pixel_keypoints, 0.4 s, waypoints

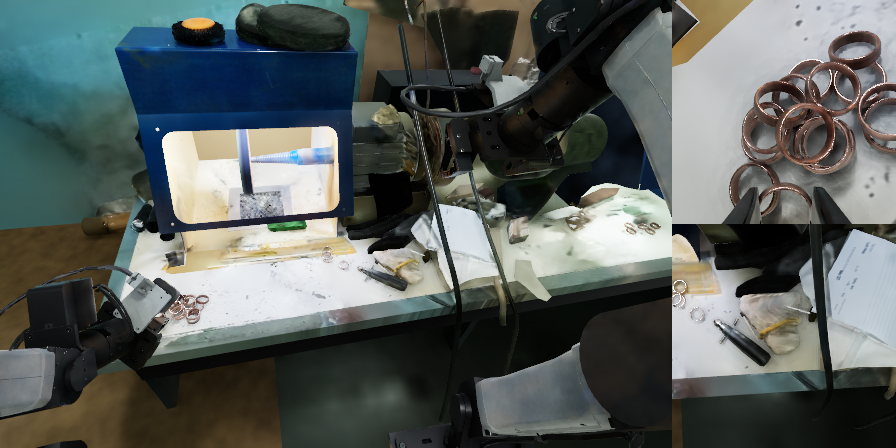R 205 -81 473, -16 32 94, 98 -5 18, 98. L -322 170 587, 9 -1 100, 83 55 -7, 22. Camera 569, 8 -73 -68

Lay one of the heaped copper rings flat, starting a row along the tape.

R701340500 L295653477355627479342609480
